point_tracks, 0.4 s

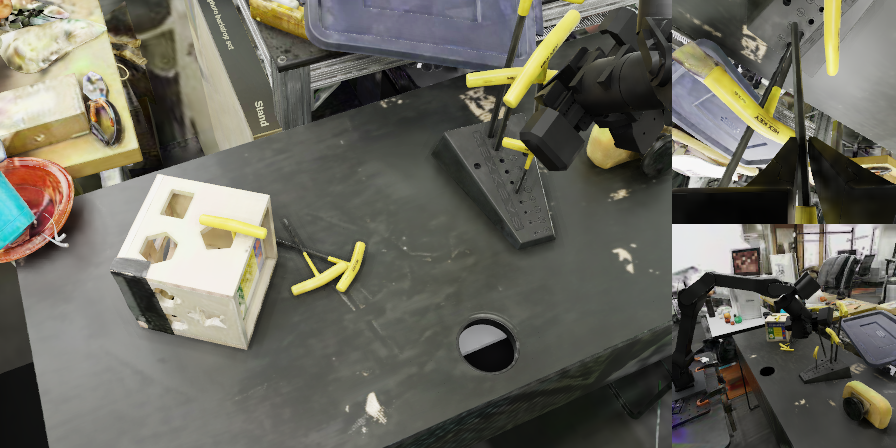R 245 -151 787, -35 -9 93, -61 78 -15, 5. Camera 783, 0 -56 -83
0: (622.8, 83.3, 0.675)
1: (552.1, 86.0, 0.789)
2: (540.0, 102.3, 0.785)

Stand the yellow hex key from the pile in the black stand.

0: (629.4, 75.6, 0.687)
1: (558.2, 82.1, 0.801)
2: (546.9, 92.2, 0.796)
